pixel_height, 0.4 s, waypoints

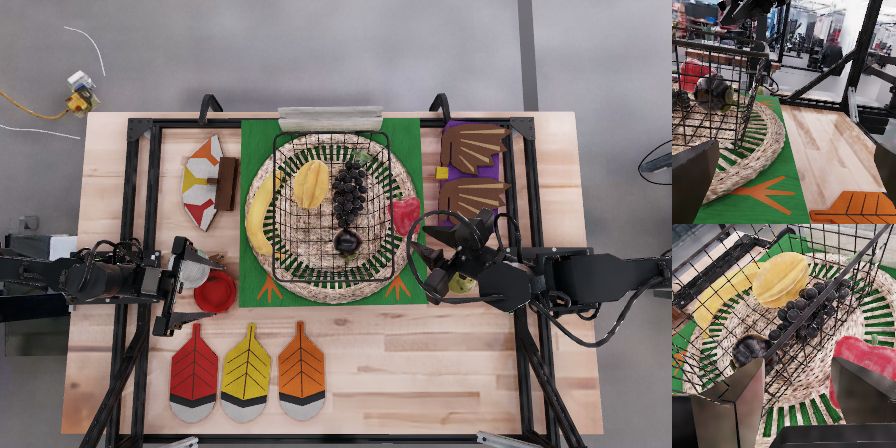R 153 662 65, -71 56 43, 65 31 69, 33. L -222 726 -27, 99 3 -11, -10 -15 -98, 80. Camera 920, 1 99 13, 100 -1 0

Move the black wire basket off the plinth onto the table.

R404225261470543477499 L214290194500500500500
